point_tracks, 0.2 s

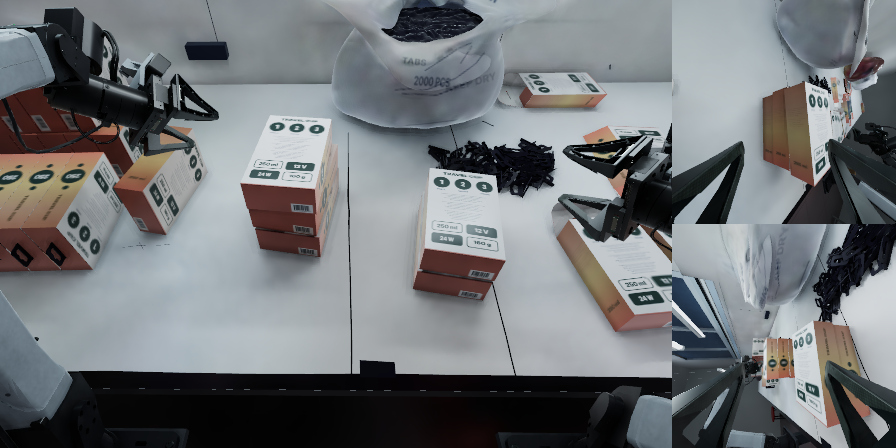R 332 -66 520, -56 -42 71, 31 69 65, 86. L -230 -159 615, 70 11 71, 69 -37 -62, 86. Camera 550, -1 -66 -75
0: (677.2, 210.9, 0.434)
1: (577.4, 145.6, 0.485)
2: (569.2, 204.2, 0.554)
10: (116.1, 103.7, 0.530)
11: (212.4, 110.1, 0.582)
12: (183.2, 144.1, 0.648)

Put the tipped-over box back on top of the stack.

0: (679.4, 209.6, 0.432)
1: (578.9, 144.0, 0.482)
2: (570.7, 202.9, 0.552)
10: (101.6, 99.3, 0.529)
11: (196.2, 118.3, 0.607)
12: (155.4, 138.2, 0.657)
